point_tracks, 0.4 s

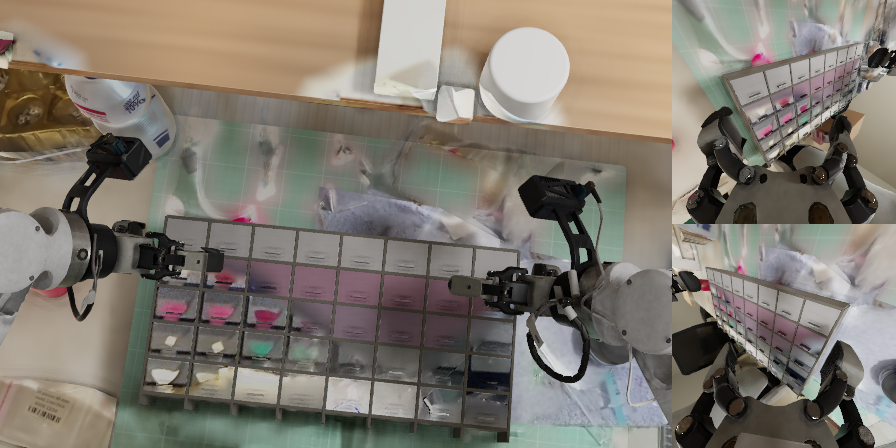R 172 69 1066, -59 -7 80, 80 6 59, 118. L -172 34 1069, 63 5 77, 77 9 -64, 119. Camera 1178, 0 -22 -97
0: (573.7, 299.0, 0.970)
1: (444.0, 283.7, 1.025)
2: (530.8, 286.7, 1.107)
10: (95.0, 251.4, 0.977)
11: (226.3, 261.3, 1.025)
12: (143.9, 247.2, 1.114)

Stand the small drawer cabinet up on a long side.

0: (565.2, 295.8, 0.995)
1: (438.8, 280.9, 1.051)
2: (524.4, 284.1, 1.133)
10: (105.1, 251.0, 1.005)
11: (232.6, 260.5, 1.054)
12: (150.9, 247.0, 1.142)
